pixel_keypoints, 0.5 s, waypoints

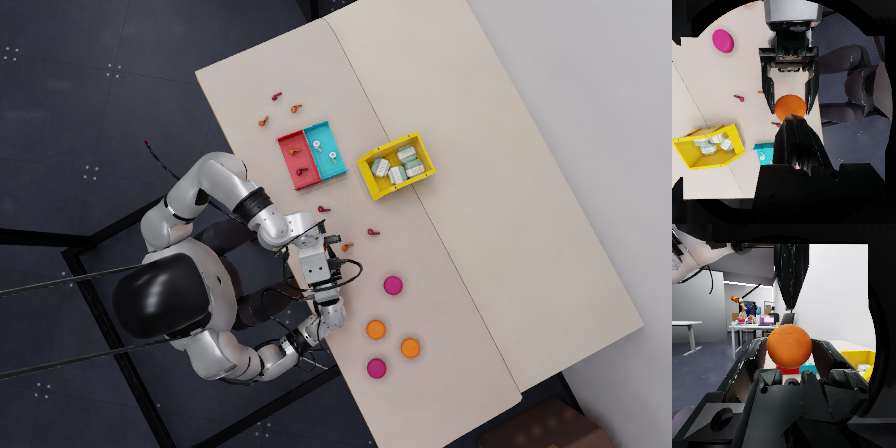R -46 57 923, -24 -95 -18, 97 -25 0, 49. L -47 50 875, 8 27 96, -97 24 1, 0. Camera 1077, 0 -8 -100

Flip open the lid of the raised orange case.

R493610500474540500486536500 L474518524476539521484536522
